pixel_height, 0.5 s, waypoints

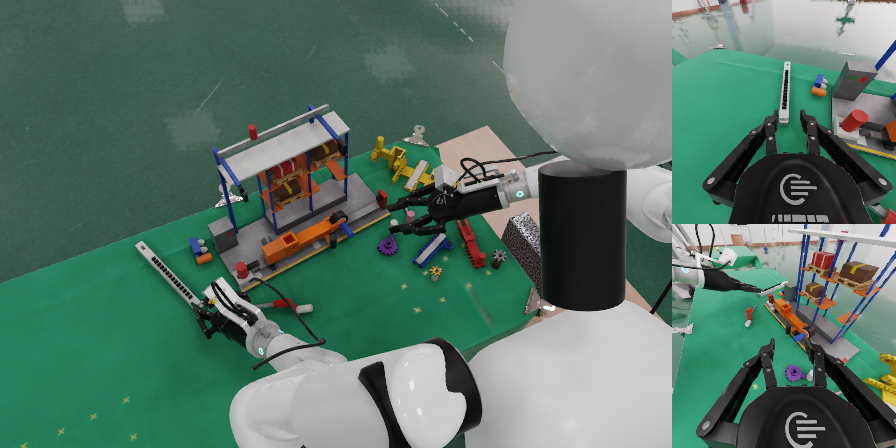R 121 1044 744, -90 44 2, 1 -4 100, 52. L -296 1146 600, -65 47 60, 67 -1 74, 40. Camera 1196, 0 82 57, 100 0 0

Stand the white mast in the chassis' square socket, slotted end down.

R393219151500500500501 L200307031501506502501
